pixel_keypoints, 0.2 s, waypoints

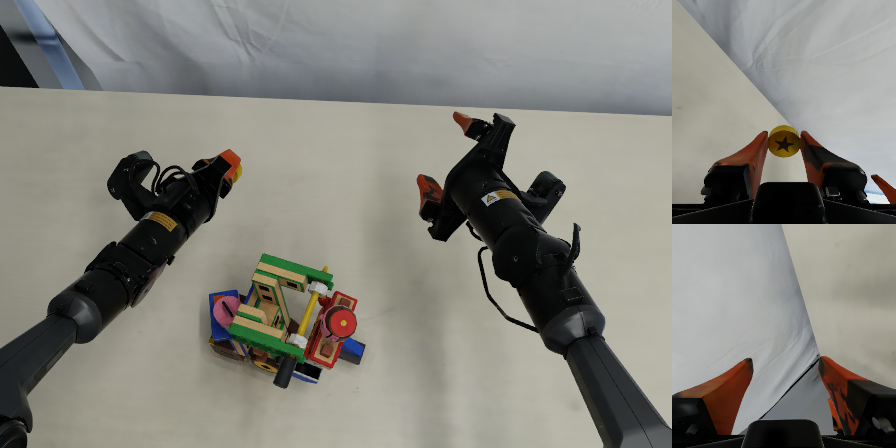R 139 -90 834, -26 -56 78, -41 80 44, 87. L -157 -75 909, 38 -59 72, 55 -48 -68, 42. Camera 989, 0 -46 -89

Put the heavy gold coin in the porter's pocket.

R643468501620342509572454495 L350475468409380465404390437
